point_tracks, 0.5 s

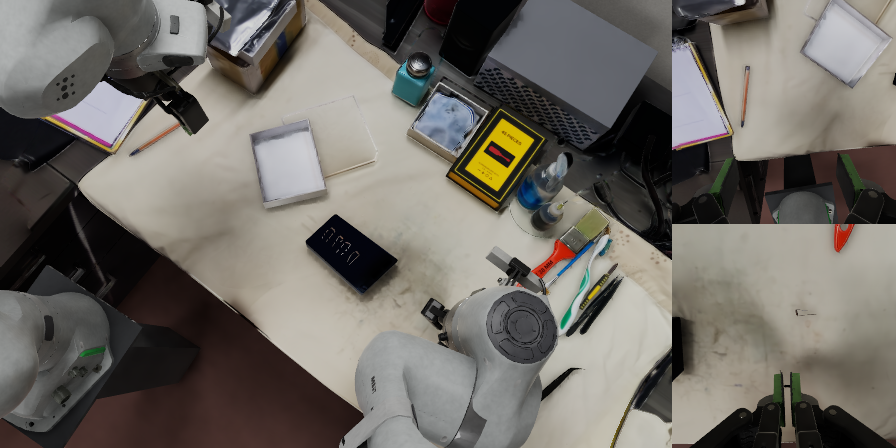R 179 165 899, 1 19 98, 81 57 -12, 9. L -225 -160 806, 0 21 98, 74 65 -14, 87. Camera 997, 0 -21 -98
0: (470.9, 331.9, 0.781)
1: (446.0, 327.5, 0.901)
2: (461.8, 338.7, 0.898)
10: (142.2, 64.4, 0.688)
11: (198.4, 131.3, 0.798)
12: (142.7, 81.9, 0.813)

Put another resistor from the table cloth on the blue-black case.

0: (385.7, 252.1, 0.807)
1: (374.3, 260.8, 0.926)
2: (384.2, 269.1, 0.923)
10: (142.4, 64.3, 0.688)
11: (198.6, 131.4, 0.798)
12: (142.8, 81.8, 0.813)
